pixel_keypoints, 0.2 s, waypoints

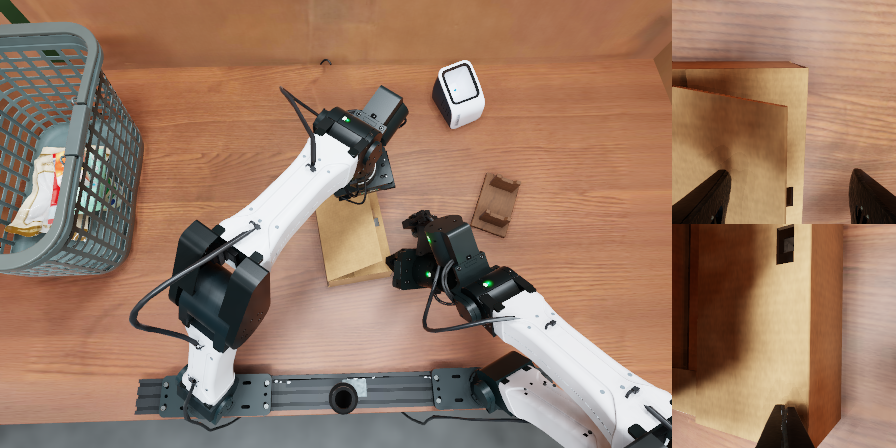R 106 73 739, -52 -6 85, 85 2 52, 0. L 57 -75 731, 17 15 97, 96 -23 -13, 54. Camera 793, 0 -33 -95

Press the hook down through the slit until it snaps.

R600566471548551475557551475 L527405482555424484513439487
